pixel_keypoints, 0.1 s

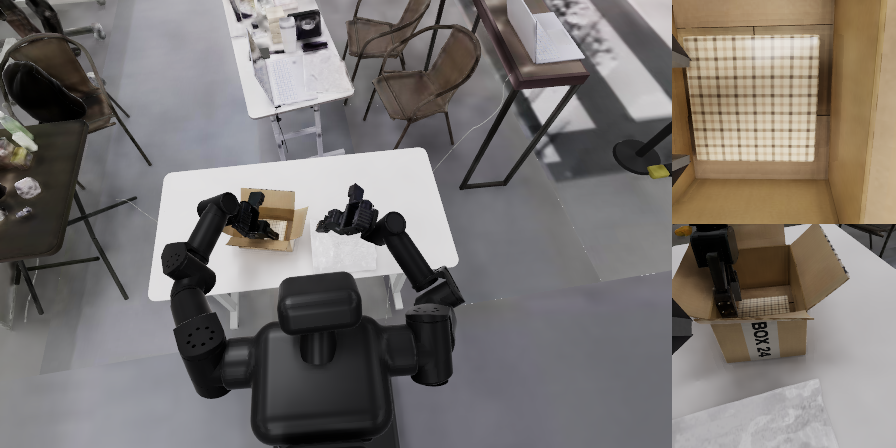R -56 13 1222, -66 19 73, 71 47 52, 0. L -258 63 1359, 27 44 86, 96 -4 -28, 62. Camera 1286, -2 -47 -88

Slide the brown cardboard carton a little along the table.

R507495500 L419514491442534493425535490
